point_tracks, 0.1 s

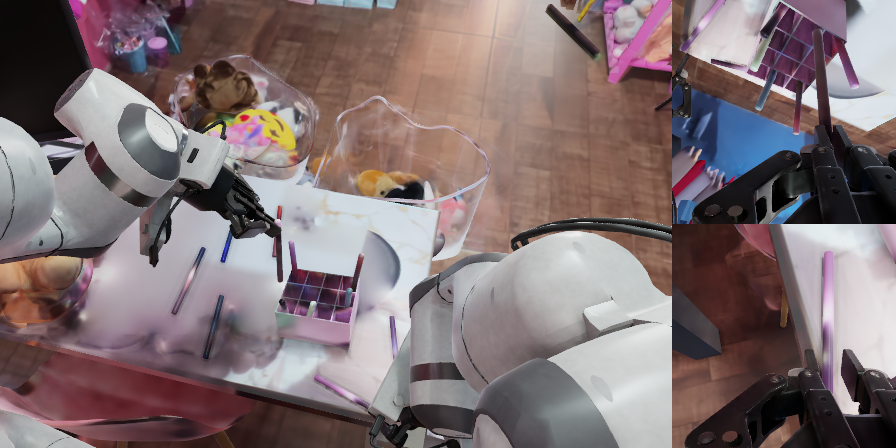R 69 284 951, -51 30 80, 47 -69 55, 24. L -99 5 929, 60 46 66, -24 -68 69, 9. Camera 969, 0 -62 -79
0: (429.6, 400.9, 0.854)
1: (374.5, 418.1, 0.939)
2: (386.4, 394.1, 0.963)
10: (213.5, 187.4, 0.850)
11: (269.3, 220.7, 0.939)
12: (272.4, 233.7, 0.919)

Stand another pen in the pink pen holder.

0: (435.8, 407.0, 0.860)
1: (379.5, 419.6, 0.946)
2: (392.3, 396.4, 0.969)
10: (213.0, 191.9, 0.842)
11: (272.2, 223.0, 0.928)
12: (274.7, 232.2, 0.914)
